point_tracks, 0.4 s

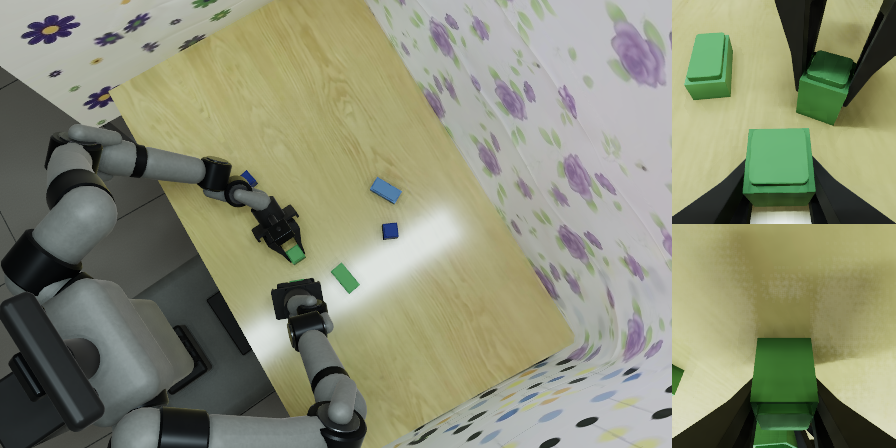R -82 135 1477, -6 -25 97, -99 17 -2, 31. L -90 64 1494, 49 79 37, -83 55 -7, 31. Camera 1512, 0 -12 -99
0: (298.3, 307.0, 1.361)
1: (309.6, 284.4, 1.477)
2: (286.3, 288.5, 1.476)
10: (266.0, 209.4, 1.449)
11: (285.0, 259.8, 1.492)
12: (304.5, 247.0, 1.495)

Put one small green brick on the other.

0: (299.7, 299.4, 1.333)
1: (305.3, 277.4, 1.450)
2: (287.7, 282.4, 1.448)
10: (267.0, 209.1, 1.455)
11: (289.1, 257.6, 1.498)
12: (304.0, 247.5, 1.500)
